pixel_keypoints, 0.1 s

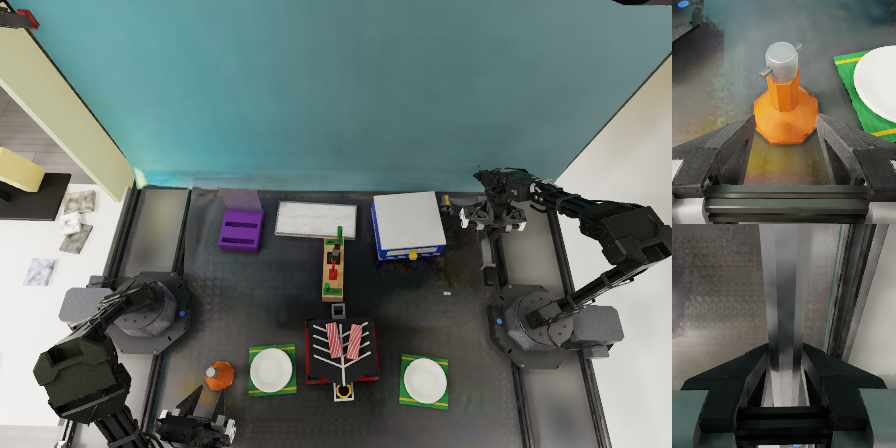R 394 38 1079, -2 66 75, 100 5 -1, 19. L -279 377 904, 11 -60 80, 99 12 -5, 46. Camera 1034, 1 -44 -90

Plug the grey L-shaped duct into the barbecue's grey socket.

R662475500644520500651522500 L355829510392749505360742505
